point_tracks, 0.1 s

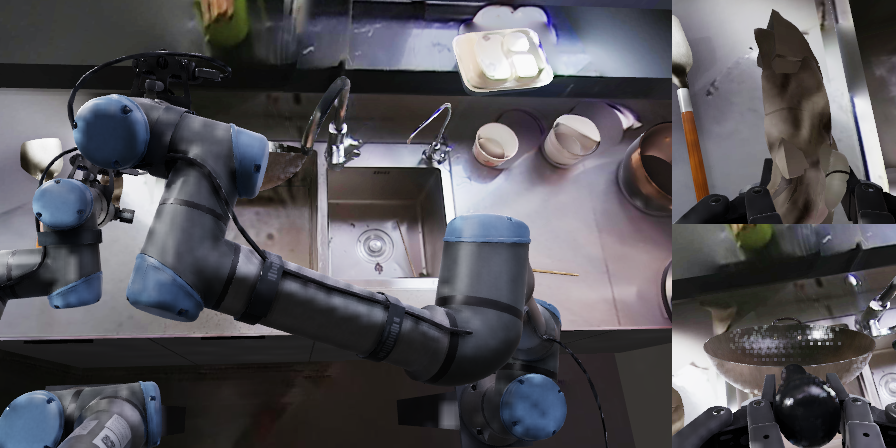R -230 -159 816, 0 -22 98, 99 14 3, 36. L -475 -25 1030, -24 1 97, 95 19 23, 41. Camera 1396, 8 -36 -93
0: (170.0, 128.6, 0.698)
1: (176.9, 123.7, 0.815)
2: (211.5, 128.8, 0.816)
10: (91.3, 209.3, 0.914)
11: (120.5, 214.6, 1.037)
12: (89.0, 208.7, 1.023)

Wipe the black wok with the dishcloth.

0: (170.2, 128.6, 0.698)
1: (188.1, 125.2, 0.815)
2: (200.4, 127.0, 0.816)
10: (92.8, 208.9, 0.916)
11: (111.3, 212.2, 1.035)
12: (99.9, 210.0, 1.030)
